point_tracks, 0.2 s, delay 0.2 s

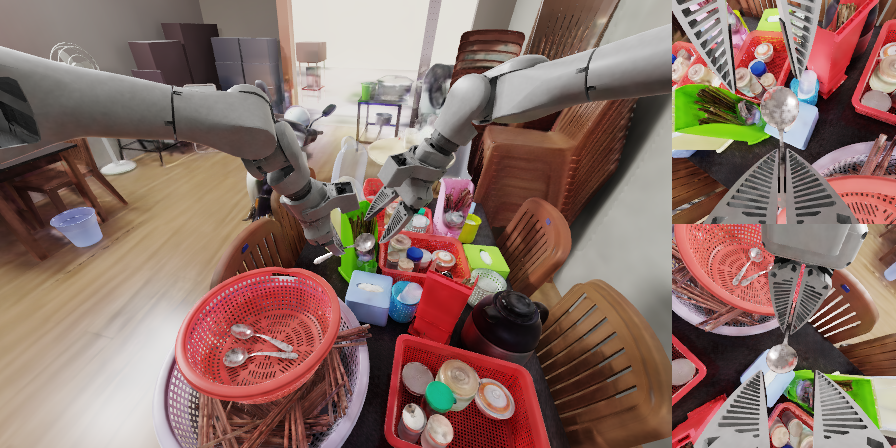R 103 8 676, -41 66 64, -41 -75 51, 64. L 10 65 688, 32 54 77, 18 77 -62, 7. Base. Camera 746, 1 -81 -58
0: (404.5, 192.1, 0.599)
1: (385.7, 240.6, 0.654)
2: (369.1, 214.8, 0.697)
10: (322.7, 224.0, 0.596)
11: (340.9, 254.1, 0.680)
12: (338.9, 245.4, 0.697)
base: (0.000, 0.000, 0.000)

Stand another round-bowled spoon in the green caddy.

0: (405.0, 192.1, 0.599)
1: (385.5, 241.0, 0.651)
2: (369.4, 214.7, 0.697)
10: (324.8, 223.4, 0.598)
11: (342.4, 252.7, 0.684)
12: (340.5, 246.4, 0.696)
